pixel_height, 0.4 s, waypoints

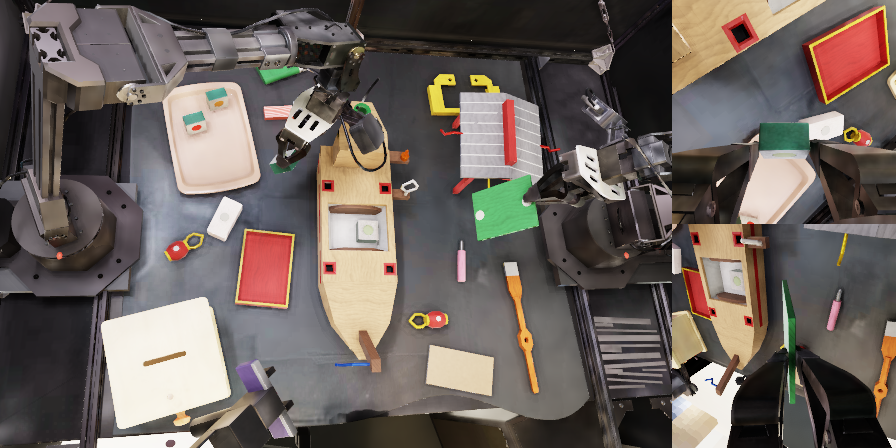R 415 637 278, -53 85 3, 85 53 3, 5. L 52 741 367, -24 90 -36, -40 -43 -81, 35. Camera 861, 17 93 32, 98 -18 0

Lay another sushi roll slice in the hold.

R532197223500500500495 L338199124545465517465
